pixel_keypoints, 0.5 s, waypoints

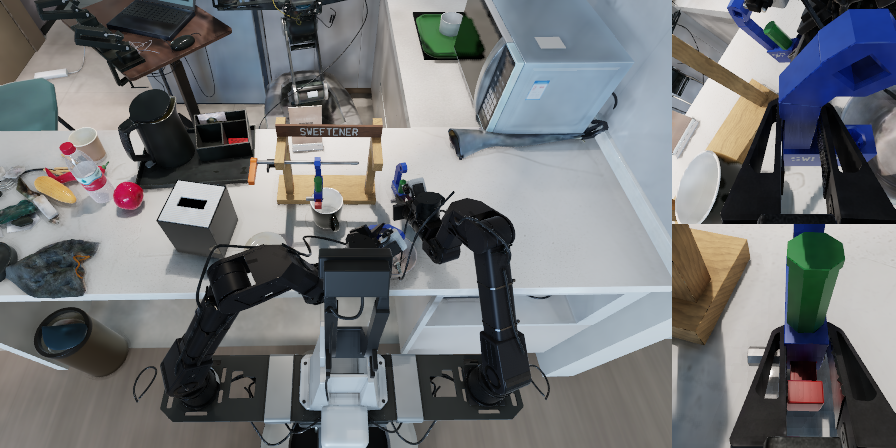R 188 -78 1088, -24 -55 80, 97 -21 15, 21. L 111 15 894, 51 -53 68, 55 81 22, 18. Camera 904, 1 -55 -84

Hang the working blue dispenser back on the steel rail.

R555529364542485379549483374 L459522442487478449480470456
